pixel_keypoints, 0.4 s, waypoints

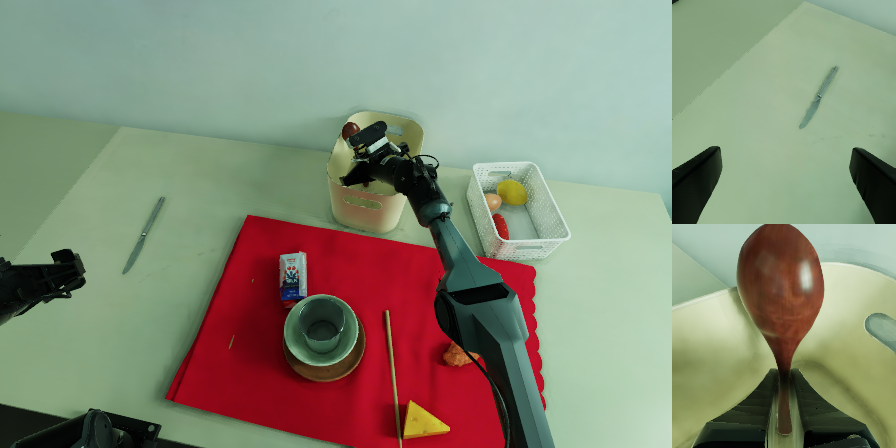R 56 -148 861, -38 -31 87, 84 -50 20, 8. L -428 72 540, -29 -15 95, 92 -32 23, 99. Camera 694, 0 -60 -80

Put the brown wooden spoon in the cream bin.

R547415492516404493524397492 L154618500248553500155598499
